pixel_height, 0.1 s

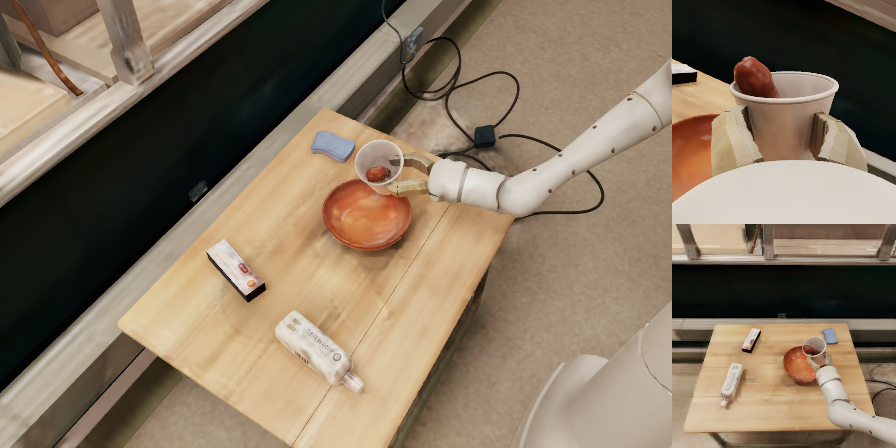R 119 882 845, -91 11 39, 33 -37 87, 87. Camera 1045, 0 78 62, 100 0 0

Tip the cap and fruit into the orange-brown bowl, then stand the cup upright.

R401162161526505489460
